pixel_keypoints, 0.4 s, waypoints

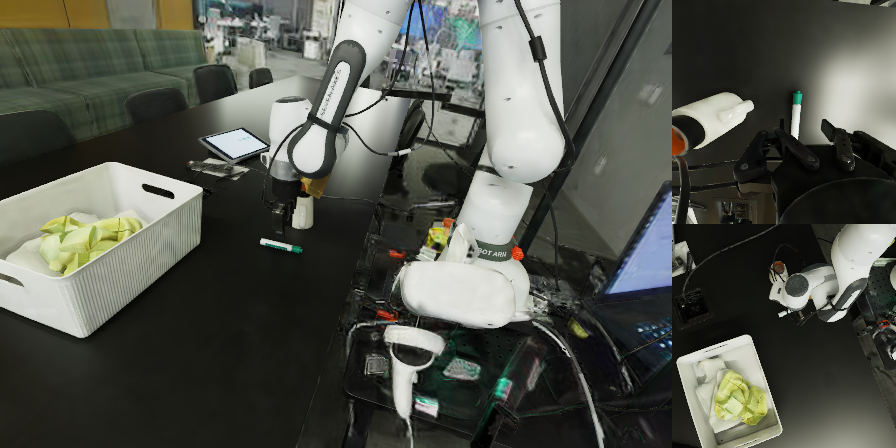R -140 18 898, -12 84 53, -17 51 -84, 67. Camera 575, 14 -84 -53

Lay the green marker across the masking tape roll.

R448475538451517537440544532
